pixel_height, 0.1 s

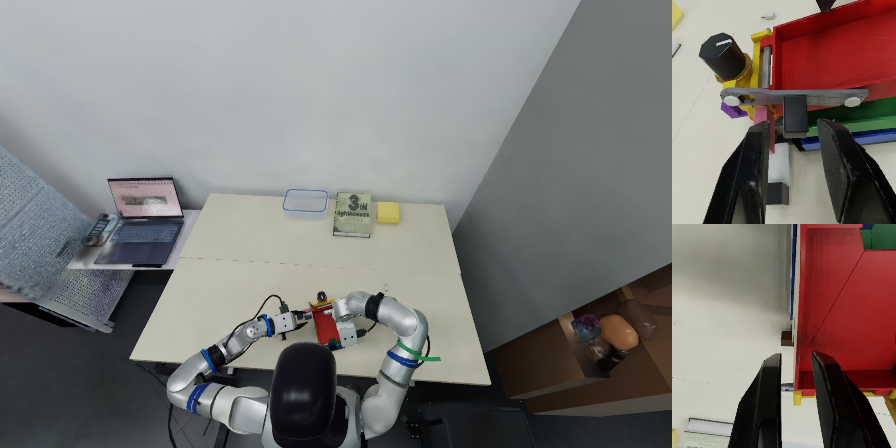R -3 886 317, -5 97 23, -97 1 -25, 13. L -123 890 314, 79 47 39, 24 35 -91, 24. Camera 1021, -2 79 62, 100 2 0

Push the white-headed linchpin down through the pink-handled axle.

R346318160492495496501 L300319139499500498501
